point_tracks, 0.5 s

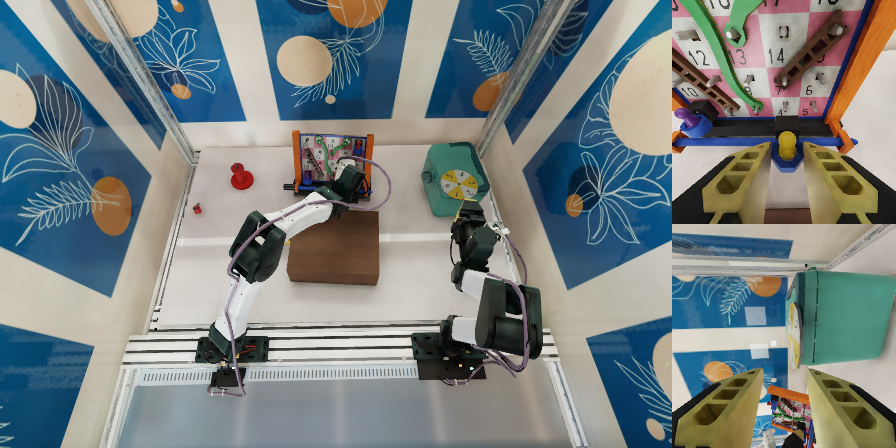R 379 -53 943, 13 -81 57, -1 57 82, 41. L 25 -127 1057, 6 -36 93, 100 7 -4, 29. Camera 973, -1 -50 -87
0: (469.0, 240.5, 0.875)
1: (468.1, 199.7, 0.918)
2: (461.2, 212.4, 0.968)
10: (342.0, 195.5, 0.945)
11: (351.0, 186.0, 1.056)
12: (336.4, 185.0, 1.058)

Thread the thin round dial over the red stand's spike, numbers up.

0: (467.7, 236.1, 0.892)
1: (468.5, 194.3, 0.921)
2: (461.7, 205.4, 0.975)
10: (341.3, 194.3, 0.965)
11: (346.2, 185.1, 1.076)
12: (340.2, 184.7, 1.077)
